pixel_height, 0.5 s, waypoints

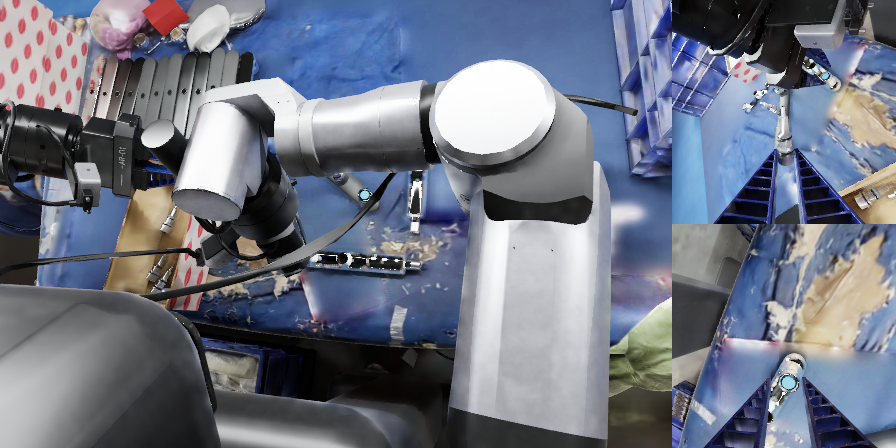R -253 657 114, -13 96 -25, -40 18 90, 33. L -374 548 223, 84 53 -14, -48 60 -64, 19. Camera 707, -28 93 22, 96 29 0

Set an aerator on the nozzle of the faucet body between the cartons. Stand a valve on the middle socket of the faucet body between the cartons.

R244198165542478543500 L196171160500500500481
